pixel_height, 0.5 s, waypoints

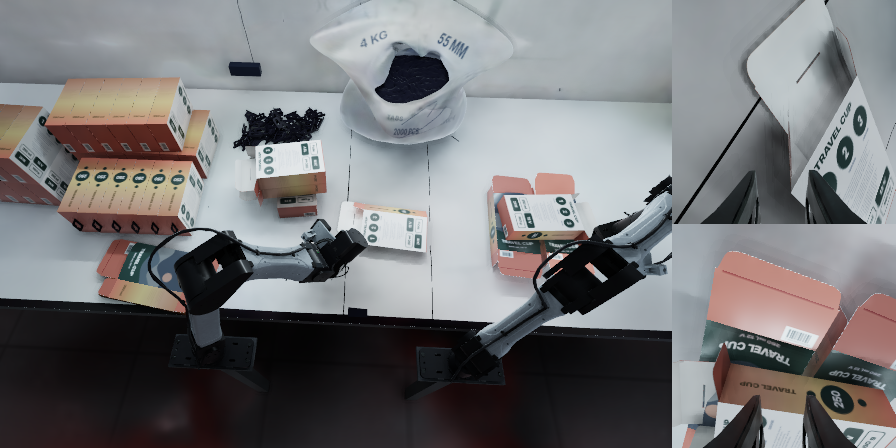R 622 810 397, -5 99 13, -96 -1 -27, 22. L 27 928 471, 26 68 68, 57 -68 46, 26. Camera 987, 0 87 50, 100 1 0

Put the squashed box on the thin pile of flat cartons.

R597246177501500500501 L353218088485480477501
